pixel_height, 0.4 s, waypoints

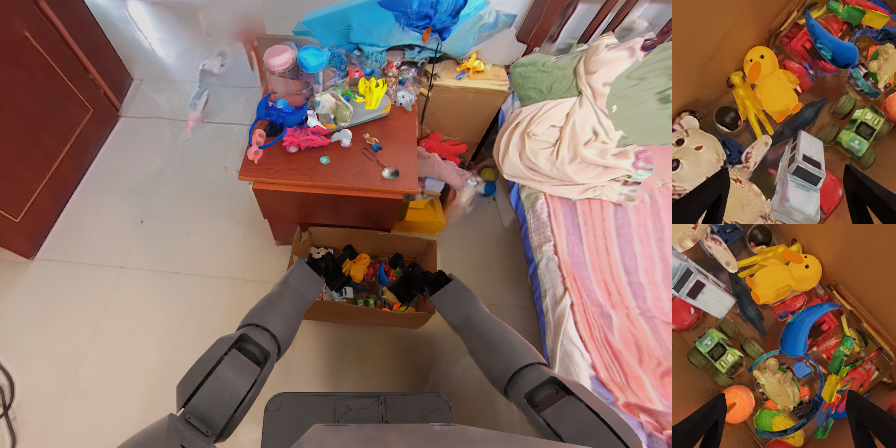R 200 1027 346, -37 85 37, 70 -1 72, 74. L 19 1032 377, 43 85 30, 58 0 -82, 71. Base. Camera 1244, 0 88 47, 100 0 0

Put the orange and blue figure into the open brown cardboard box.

R397280217500499500502 L342272213500501500501 B500500500
